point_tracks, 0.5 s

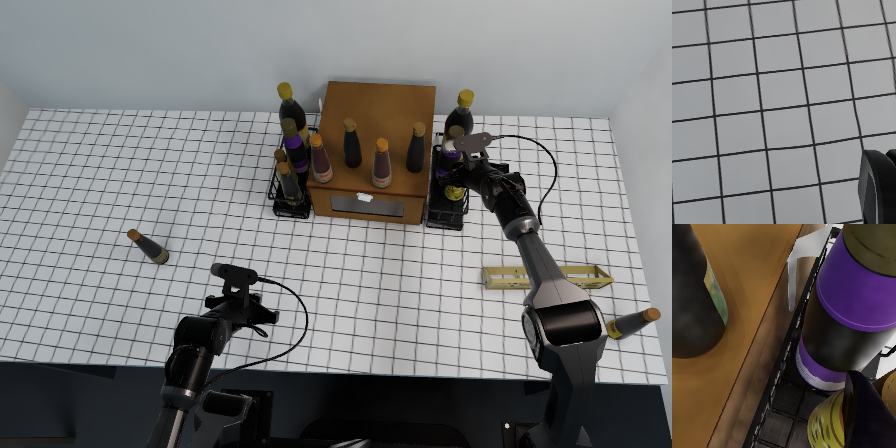R 287 -128 981, -5 -31 95, 98 -19 -1, 26. L -164 154 891, 21 -9 97, 96 19 -19, 0. Camera 1029, -10 -43 -90
0: (482.3, 178.5, 0.867)
1: (452.6, 169.3, 0.981)
2: (472.4, 165.6, 0.981)
10: (230.2, 316.6, 0.774)
11: (261.0, 300.0, 0.889)
12: (252.0, 297.9, 0.893)

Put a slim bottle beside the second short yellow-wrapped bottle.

0: (482.3, 178.5, 0.867)
1: (442.9, 171.3, 0.981)
2: (481.9, 164.0, 0.981)
10: (230.1, 316.6, 0.774)
11: (261.0, 300.0, 0.889)
12: (252.0, 297.9, 0.893)
